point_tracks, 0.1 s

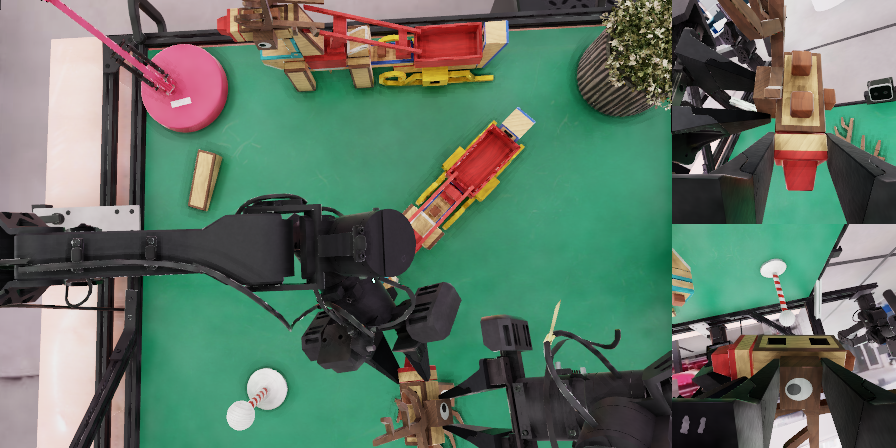R 122 198 539, -75 26 61, 7 95 -31, 25. L 81 161 557, 52 80 28, -75 28 60, 31. Camera 822, -13 -5 -99
0: (567.5, 407.5, 0.465)
1: (448.3, 388.9, 0.546)
2: (454.1, 434.5, 0.532)
10: (353.2, 286.7, 0.524)
11: (390.8, 373.5, 0.572)
12: (429.7, 368.7, 0.542)

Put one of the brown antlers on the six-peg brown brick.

0: (569.3, 407.0, 0.466)
1: (451.0, 395.4, 0.544)
2: (454.9, 426.3, 0.535)
10: (351.7, 285.7, 0.522)
11: (397.4, 371.0, 0.567)
12: (425.3, 366.9, 0.544)
